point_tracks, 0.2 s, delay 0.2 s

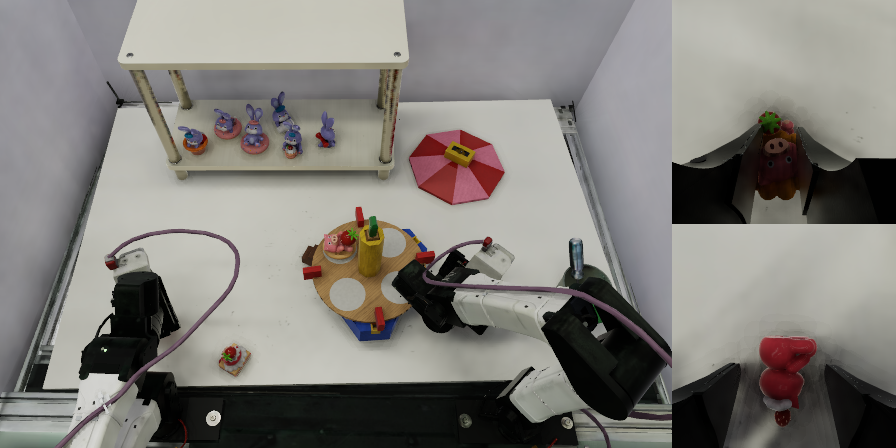R 261 137 988, 58 -19 79, 71 59 -38, 69. L -333 169 952, -26 -21 94, 93 -33 18, 28. Camera 942, -1 -53 -85
0: (445.2, 315.9, 0.893)
1: (452.4, 280.4, 1.005)
2: (489.9, 310.1, 0.971)
10: (151.9, 341.9, 0.838)
11: (170.0, 309.9, 0.956)
12: (144.3, 319.2, 0.947)

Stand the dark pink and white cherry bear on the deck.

0: (445.2, 315.9, 0.893)
1: (463.0, 288.8, 0.995)
2: (478.7, 301.3, 0.981)
10: (151.8, 342.4, 0.838)
11: (165.3, 312.6, 0.954)
12: (148.3, 318.9, 0.948)
